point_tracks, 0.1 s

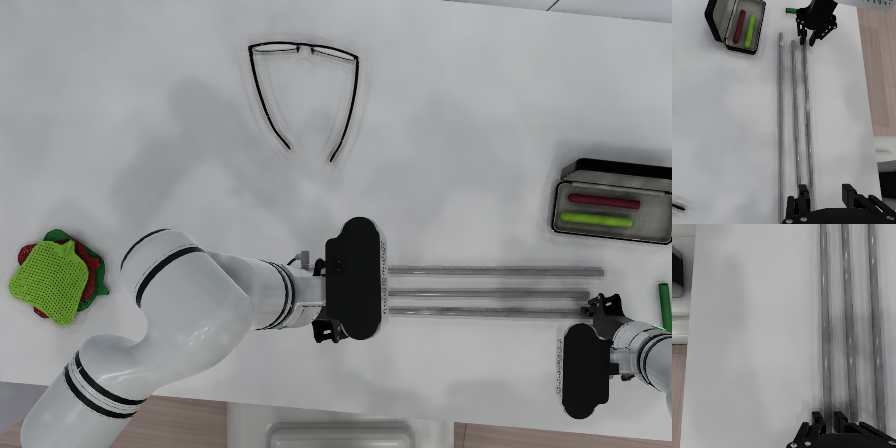R 342 130 838, 3 -5 100, 3 -100 -5, 17. L 11 90 720, 36 15 92, -1 99 -16, 41. Camera 860, -2 5 -100
0: (630.0, 341.0, 0.718)
1: (589.5, 333.8, 0.838)
2: (590.8, 306.5, 0.837)
10: (303.6, 297.5, 0.609)
11: (345.8, 328.4, 0.715)
12: (346.1, 275.7, 0.725)

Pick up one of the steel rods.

0: (628.4, 339.3, 0.720)
1: (588.3, 332.1, 0.840)
2: (589.6, 304.8, 0.839)
10: (303.5, 297.6, 0.609)
11: (345.8, 328.3, 0.715)
12: (346.1, 275.9, 0.725)
